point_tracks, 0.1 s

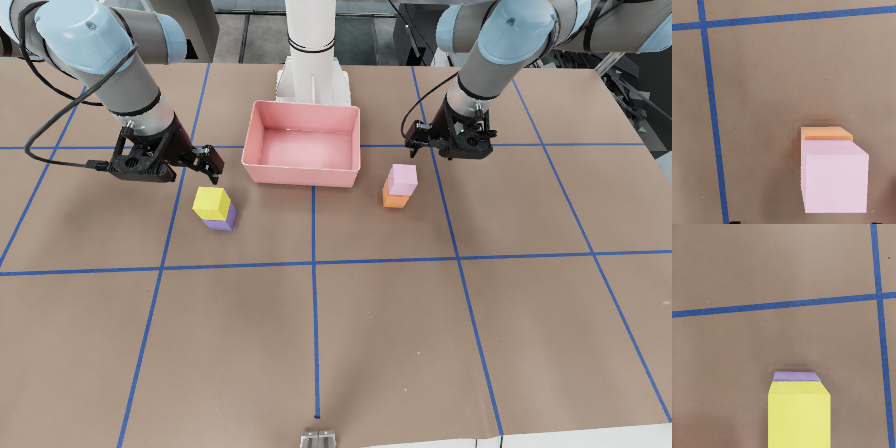R -306 -95 582, -6 41 91, -100 -6 -4, 88. L 224 -162 635, -4 32 95, -100 -5 -3, 87. Camera 698, 5 -41 -91
0: (167.0, 142.3, 0.473)
1: (220.6, 181.9, 0.584)
2: (170.5, 178.9, 0.580)
10: (453.2, 121.7, 0.522)
11: (407.9, 154.8, 0.634)
12: (452.4, 157.2, 0.637)

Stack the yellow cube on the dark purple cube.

done
